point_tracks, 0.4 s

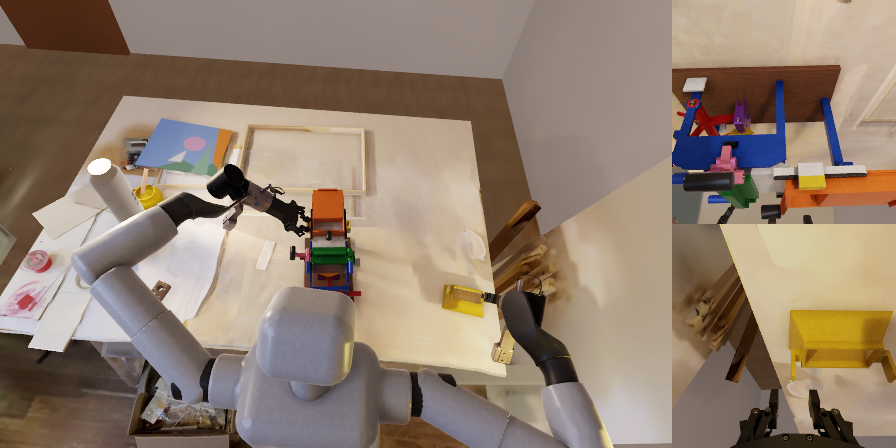R 443 207 1137, 10 8 99, -97 -20 11, 29. L -85 -1 1132, 69 40 60, -3 -82 57, 26. Camera 1152, 3 -57 -82
0: (509.3, 303.2, 1.018)
1: (504.2, 300.5, 1.135)
2: (486.4, 296.6, 1.140)
10: (271.2, 205.3, 1.060)
11: (305.5, 216.9, 1.146)
12: (305.3, 230.6, 1.119)

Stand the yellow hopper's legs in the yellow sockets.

0: (505.7, 302.1, 1.043)
1: (500.4, 299.4, 1.159)
2: (484.3, 295.9, 1.164)
10: (271.3, 205.2, 1.060)
11: (305.6, 216.9, 1.146)
12: (305.3, 230.6, 1.119)
